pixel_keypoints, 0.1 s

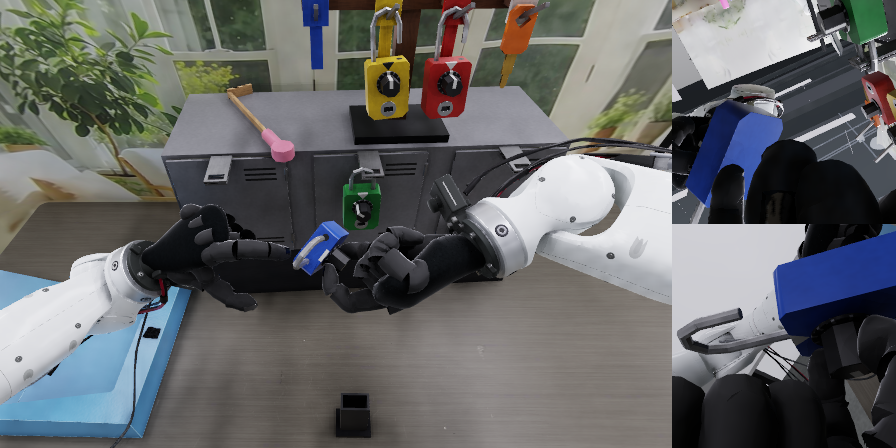R 1 43 449, -81 -23 54, 57 -57 60, 20, tips -31 -139 197, -20 -157 192, -16 -120 109, -5 -119 103, 9 -115 89. L -89 60 502, 83 47 29, 55 -75 -36, 63, tips -57 136 179, -38 208 181, -9 140 101, 4 137 77, 16 137 66. Camera 697, 0 -73 -69

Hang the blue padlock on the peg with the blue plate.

R593575492495527519506516494t500500500i500500500r500500500l500500500 L334506497436538533406592530t503502500i503496500l500500500
